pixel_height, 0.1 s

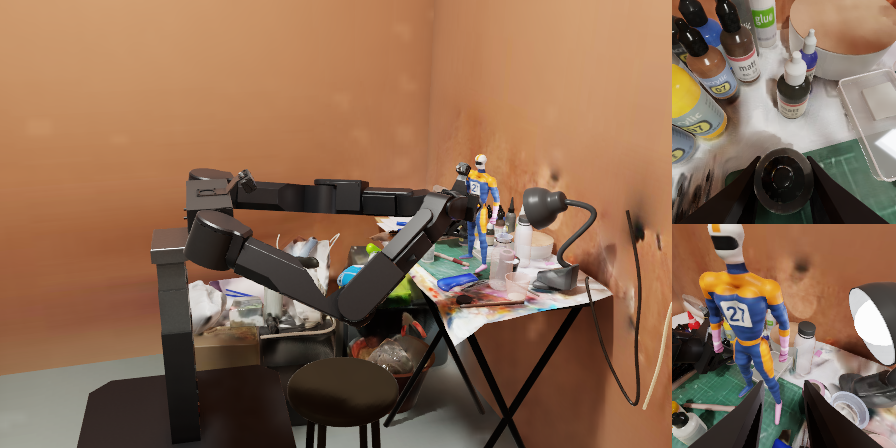R 358 553 1661, 65 23 73, 75 -1 -66, 31. L 396 734 1927, 76 64 8, 10 1 -99, 34. Base. Camera 771, 0 34 94, 100 0 0

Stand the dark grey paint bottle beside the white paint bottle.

R475205218500500500501 L467234039500501500489 B500500500
